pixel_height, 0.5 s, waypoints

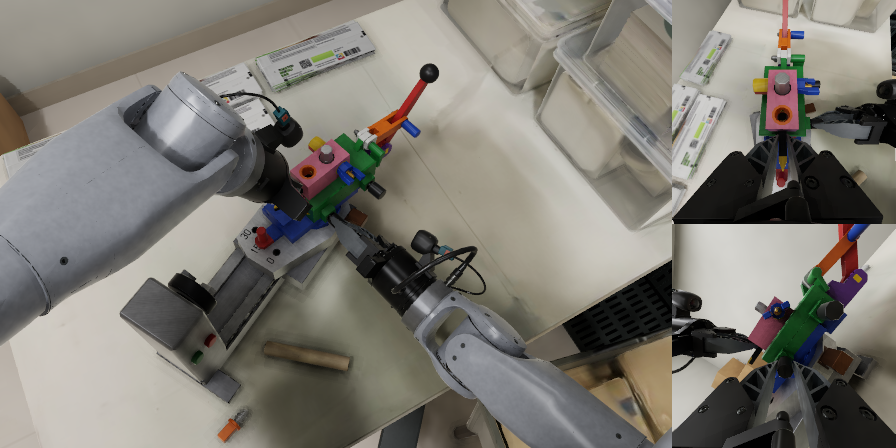R 6 701 362, -69 0 73, 41 83 39, 18. L -61 654 384, 31 89 32, 70 1 -72, 10. Camera 809, 0 89 46, 100 0 0

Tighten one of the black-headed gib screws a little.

R341223107500500500513 L290192155500500500490
